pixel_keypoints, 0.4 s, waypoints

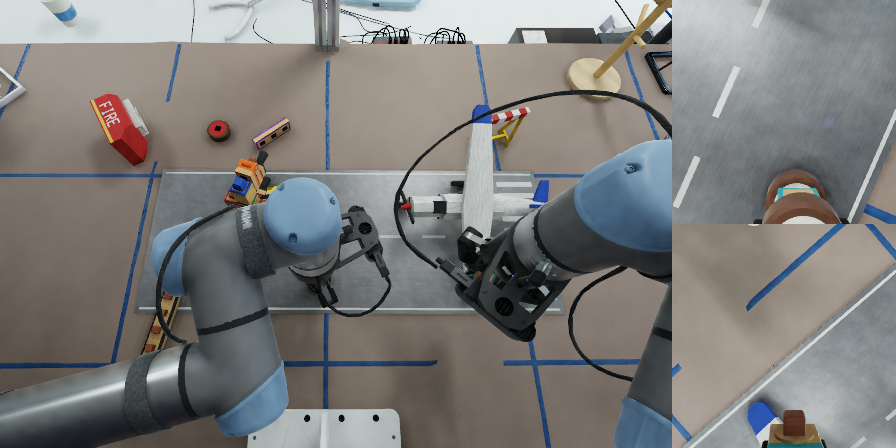R 223 82 522, 0 34 94, -75 -62 22, 32. L -36 96 630, -1 34 94, 39 86 -31, 52. Camera 691, 1 -35 -94

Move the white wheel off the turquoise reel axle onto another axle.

R683551500649585507639573493 L477552495490609492472544500
